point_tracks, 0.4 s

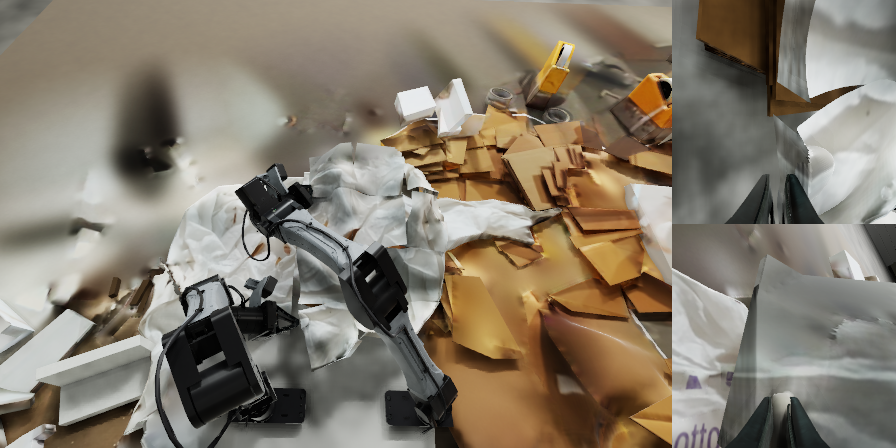R -74 -89 914, 41 -49 77, 67 -41 -62, 9. L -102 230 819, 81 20 56, 58 -45 -68, 9. Camera 916, 2 -55 -83
0: (283.2, 211.0, 0.821)
1: (303.9, 192.3, 0.923)
2: (310.8, 187.2, 0.905)
10: (243.2, 320.3, 0.752)
11: (295.4, 321.0, 0.809)
12: (289.4, 324.2, 0.828)

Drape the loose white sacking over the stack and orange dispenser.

0: (282.7, 211.1, 0.821)
1: (300.2, 195.0, 0.931)
2: (314.0, 184.5, 0.896)
10: (243.5, 320.3, 0.752)
11: (294.8, 321.6, 0.812)
12: (290.5, 323.7, 0.825)
